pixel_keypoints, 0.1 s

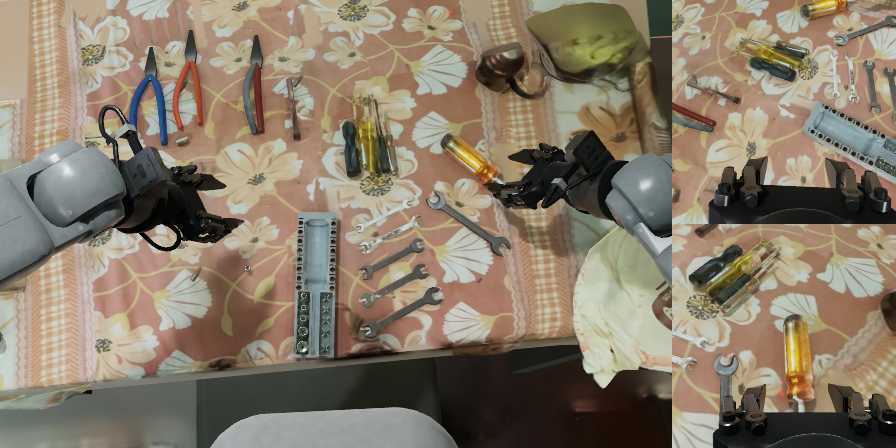R 250 -79 1166, -41 -14 90, 67 -72 19, 61. L -144 -26 1038, 45 -1 90, 47 85 -22, 57. Camera 1167, 0 -25 -97

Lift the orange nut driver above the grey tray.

R713431504644451504680392504 L339469500408509500381433500
